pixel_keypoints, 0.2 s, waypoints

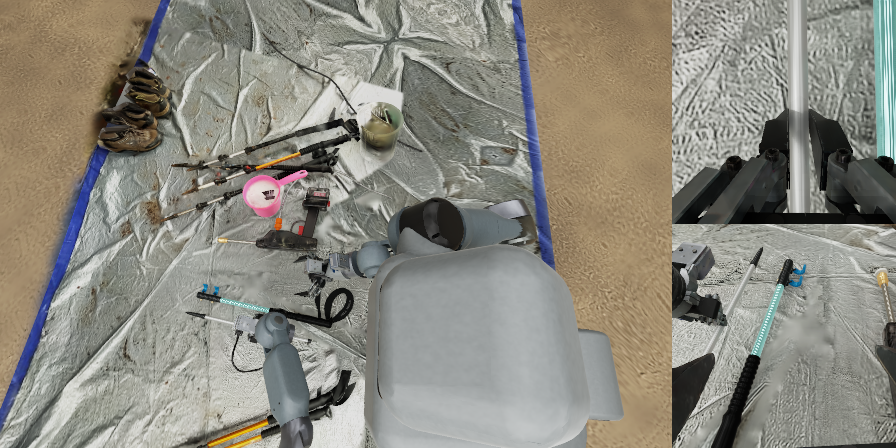R -135 175 1109, -81 26 52, -6 -93 36, 101. L -300 367 1227, -41 24 88, 22 -91 36, 13. Camera 1329, 0 -37 -93

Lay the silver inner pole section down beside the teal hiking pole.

L425652516418647512417656516
